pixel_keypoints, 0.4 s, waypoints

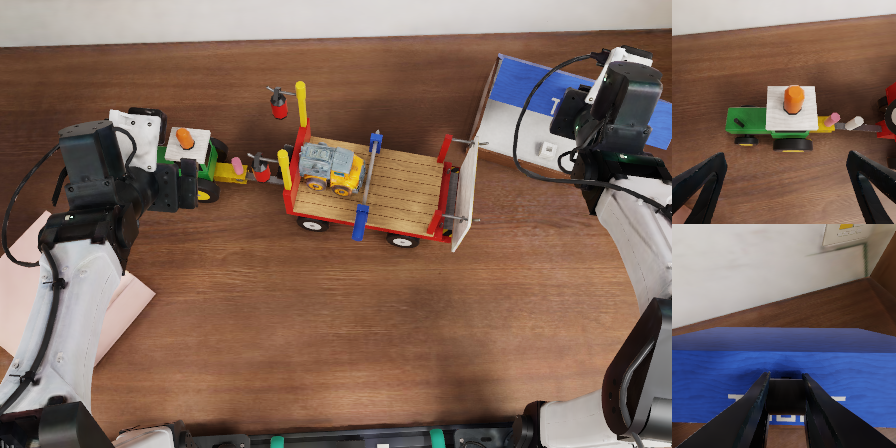R 370 -183 813, 26 -55 80, 95 30 -11, 24. L -249 -83 801, 7 -40 91, 100 9 -4, 90. Camera 898, 0 -36 -93

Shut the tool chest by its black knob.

R731443582713386575738397576 L294458500367419500289409500
